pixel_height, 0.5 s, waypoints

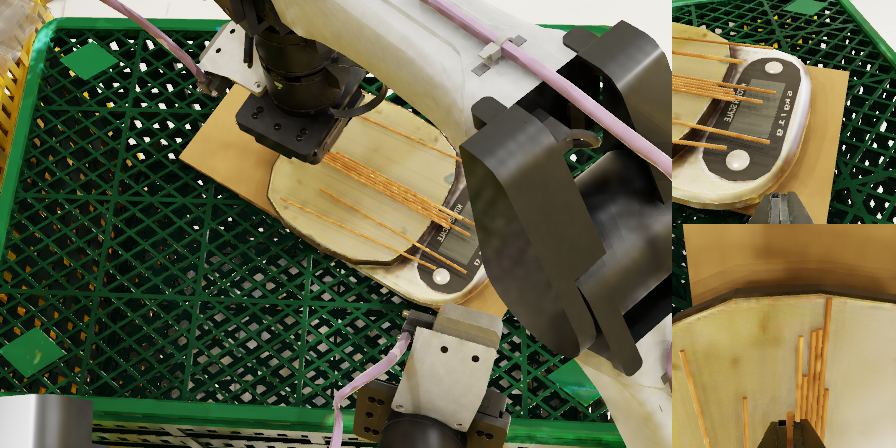R -57 649 342, 1 100 -1, 51 0 86, 2. L 48 648 174, 29 39 87, 95 -1 -31, 0. Camera 737, -6 92 38, 100 6 0

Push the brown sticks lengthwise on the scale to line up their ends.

R314166060502501502499
